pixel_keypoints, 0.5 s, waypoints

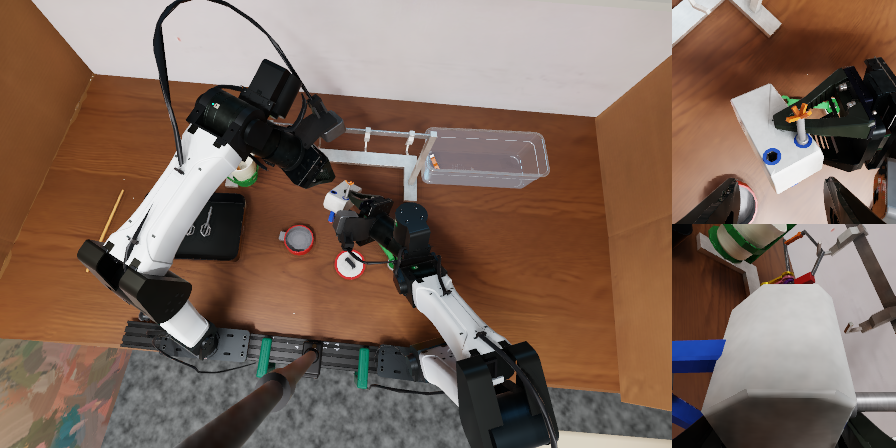R 25 -49 745, -67 -55 50, 27 -81 -53, 41. L -23 -101 646, 58 20 79, 54 64 -55, 38. Camera 871, 1 -34 -94

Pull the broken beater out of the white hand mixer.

R549507487508462475511451501 L448391511500441502484414510
